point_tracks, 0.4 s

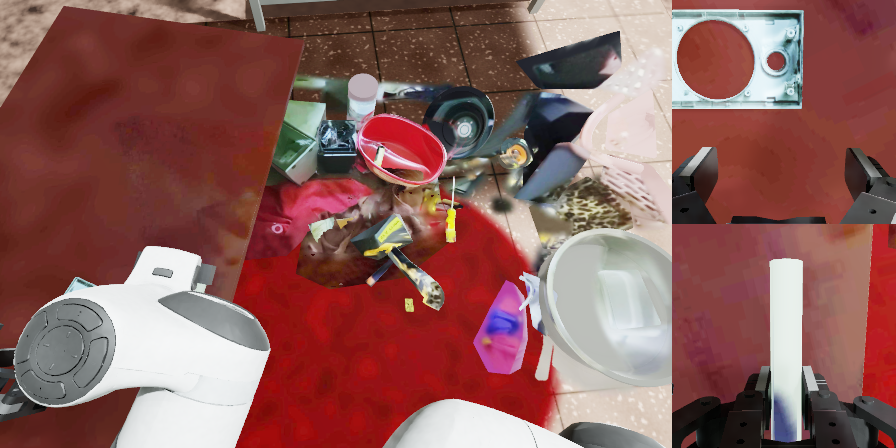R -241 146 535, -17 19 97, 97 21 13, 17. L -392 191 415, 0 32 95, 92 37 -13, 74. Camera 873, 0 -32 -95
0: (167.7, 318.6, 0.419)
1: (180.8, 309.4, 0.533)
2: (203.4, 313.2, 0.538)
10: (-79.3, 385.1, 0.302)
11: (63.9, 386.1, 0.409)
12: (6.2, 355.6, 0.421)

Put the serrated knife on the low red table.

0: (171.6, 317.1, 0.428)
1: (176.2, 306.6, 0.540)
2: (213.4, 313.3, 0.548)
10: (-79.5, 384.9, 0.302)
11: (63.9, 386.1, 0.409)
12: (6.1, 355.4, 0.421)
